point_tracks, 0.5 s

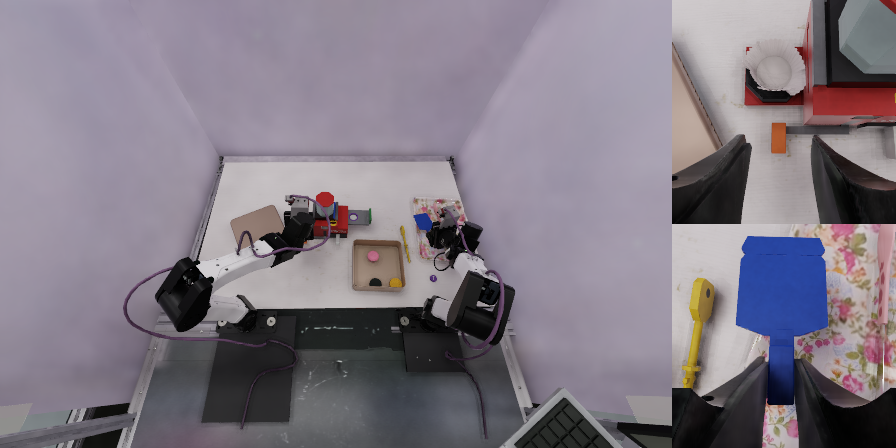R 363 36 991, -22 -45 87, 97 -18 15, 16. L -122 6 939, 2 -47 88, 100 2 -1, 45. Camera 945, 1 -51 -86
0: (450.0, 250.4, 0.886)
1: (426.9, 234.4, 0.988)
2: (435.5, 232.7, 0.993)
10: (297.4, 243.7, 0.834)
11: (311.3, 226.0, 0.939)
12: (293.4, 225.6, 0.940)

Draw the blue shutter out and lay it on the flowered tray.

0: (444.9, 254.9, 0.907)
1: (432.7, 236.2, 1.011)
2: (437.9, 236.5, 1.010)
10: (298.3, 252.5, 0.861)
11: (311.4, 239.1, 0.975)
12: (294.1, 238.8, 0.975)
